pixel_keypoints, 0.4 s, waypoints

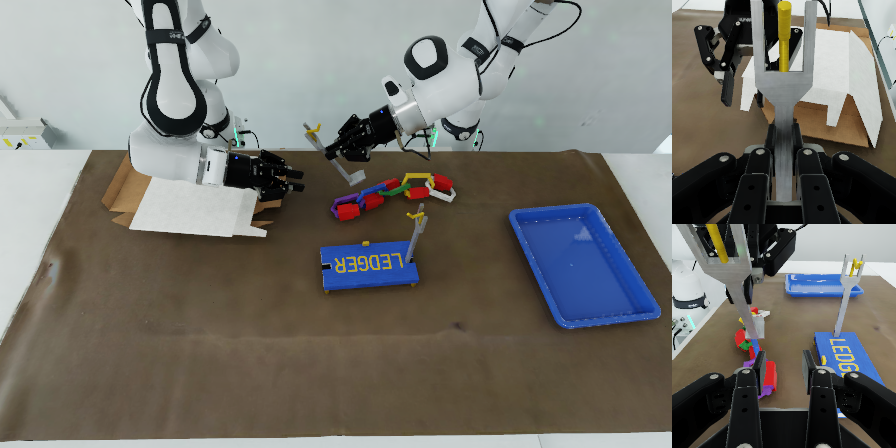R -85 -97 901, 93 13 35, 11 81 -58, 36. L -12 -163 906, -86 38 33, -14 -81 57, 14. Camera 876, 2 -58 -82

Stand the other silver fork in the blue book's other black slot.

R410421502462422502463448502 L534372474482394455483404463
